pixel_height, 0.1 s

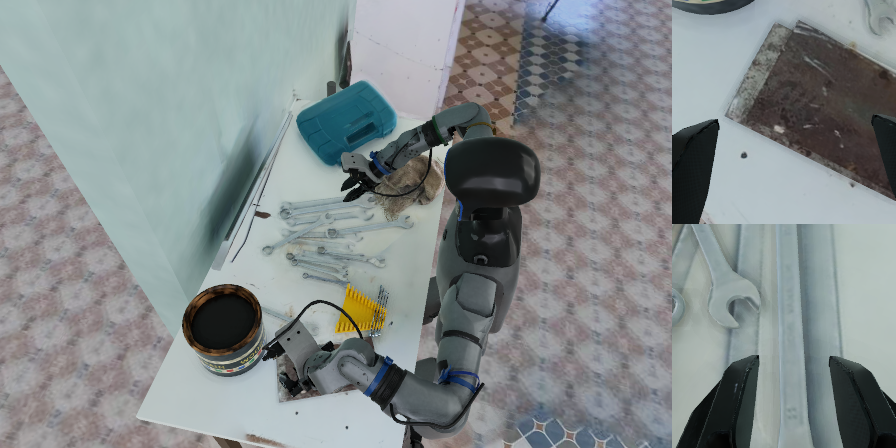R 21 932 820, -70 70 -12, -15 1 99, 33. L -66 858 339, -32 85 42, 79 -1 62, 70. Camera 980, 0 79 61, 100 0 0

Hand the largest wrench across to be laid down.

R346196039501499499499 L298368110490510497499
